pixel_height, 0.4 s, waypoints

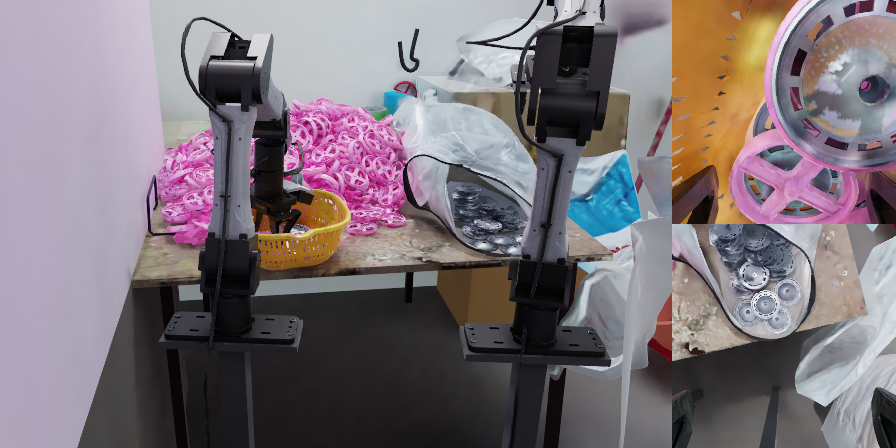R 369 247 1122, 4 90 44, 100 -1 -8, 98. L -135 522 1210, -6 100 5, 70 8 -71, 78. Camera 554, 0 38 92, 100 -1 0

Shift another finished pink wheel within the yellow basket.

R549109307500500500501 L268234030499501501501
